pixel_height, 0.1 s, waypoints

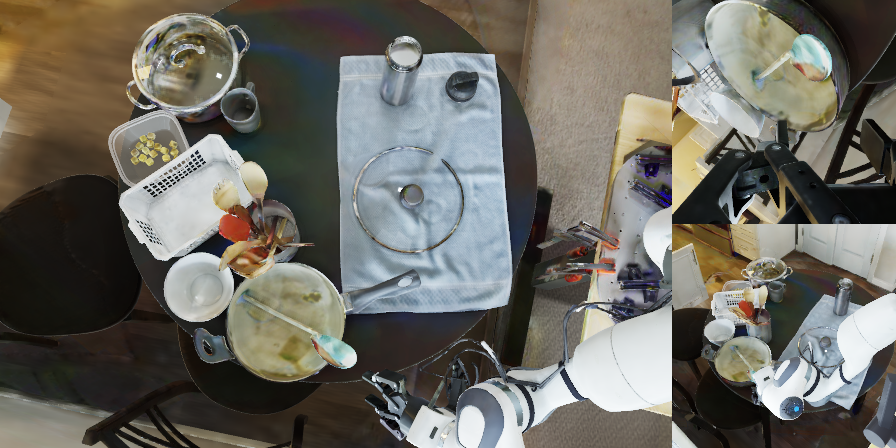R 70 1182 -92, -64 66 38, 10 57 -82, 55. Camera 1383, 0 98 20, 100 0 0

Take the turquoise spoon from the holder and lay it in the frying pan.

R376383205503502496501
